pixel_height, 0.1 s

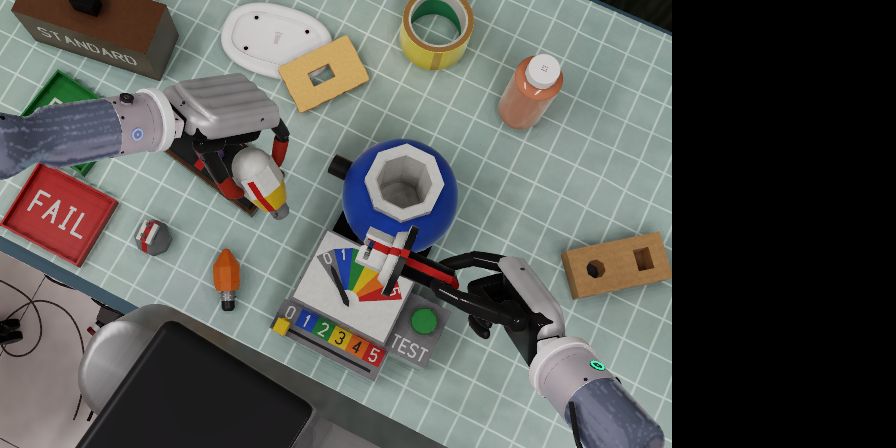R 104 815 131, -90 -1 44, 30 71 63, 25, tips -13 73 144, -28 112 142, -27 76 81, -46 83 80, -63 89 75. L -88 880 257, 39 71 -60, 72 18 67, 45, tips 13 61 145, 28 122 143, 26 80 79, 43 81 74, 61 89 69. Camera 1109, 0 98 22, 100 0 0

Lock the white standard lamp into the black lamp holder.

R439276295500500500475t500499500i500499500 L261178239486488497455t500500500i500500500
